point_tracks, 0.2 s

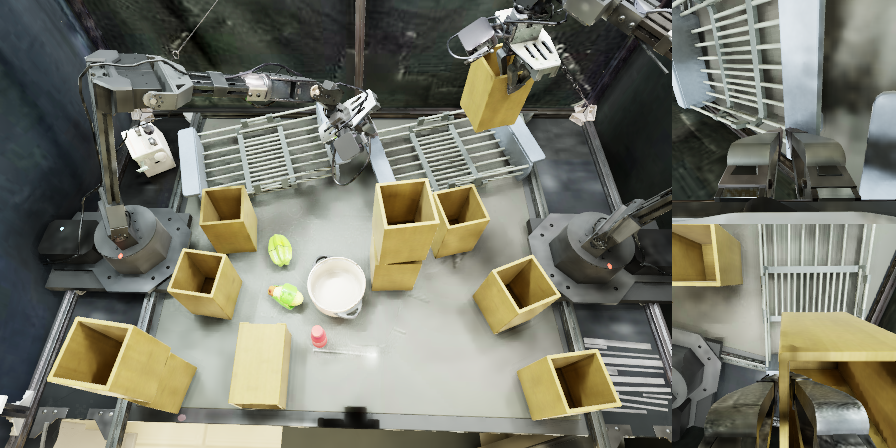R 320 -252 756, 4 50 87, -23 -84 49, 6. L 87 -211 956, 64 24 73, -74 44 51, 1. Camera 831, -3 -49 -87
0: (534.5, 27.3, 0.652)
1: (513.2, 91.6, 0.750)
2: (507.0, 82.0, 0.763)
10: (341.0, 110.3, 0.869)
11: (369.9, 135.8, 0.962)
12: (377.2, 130.7, 0.951)

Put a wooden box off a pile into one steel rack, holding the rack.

0: (531.0, 27.7, 0.711)
1: (509.8, 85.8, 0.811)
2: (505.4, 79.0, 0.821)
10: (339.6, 118.2, 0.886)
11: (366.0, 144.5, 0.981)
12: (373.7, 139.4, 0.971)
